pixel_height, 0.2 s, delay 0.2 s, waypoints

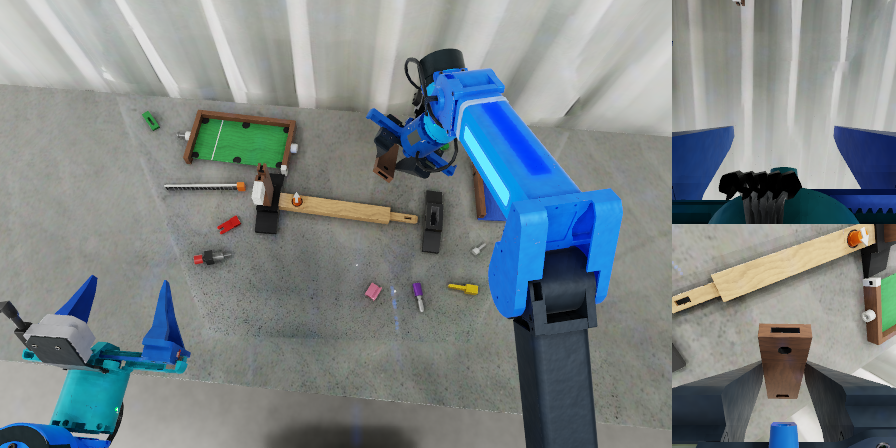R 92 659 395, -39 91 16, -82 -42 40, 36. L -234 474 117, 8 9 99, -100 5 8, 84. Camera 750, 0 92 38, 100 0 0

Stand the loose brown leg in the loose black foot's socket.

R426177121441563550489 L128289276
